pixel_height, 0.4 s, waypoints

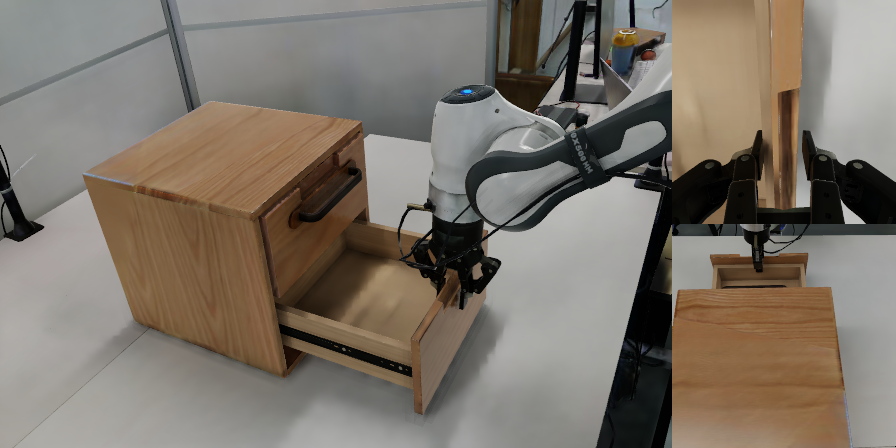R 127 638 761, -5 100 2, 87 5 -50, 34. Camera 765, -5 53 84, 100 9 0

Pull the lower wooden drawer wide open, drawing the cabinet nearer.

R460299128500500500499
